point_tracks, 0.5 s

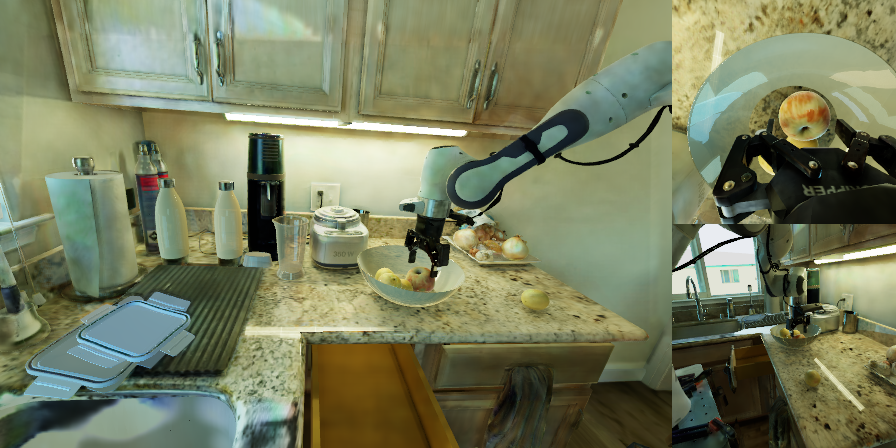R 249 133 777, -7 95 30, 41 30 -86, 84. Camera 427, 7 -95 -31
0: (428.5, 230.9, 0.741)
1: (410.0, 262.2, 0.822)
2: (434.4, 278.3, 0.732)

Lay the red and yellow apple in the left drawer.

0: (426.0, 241.1, 0.751)
1: (407.8, 271.0, 0.832)
2: (431.6, 288.0, 0.742)
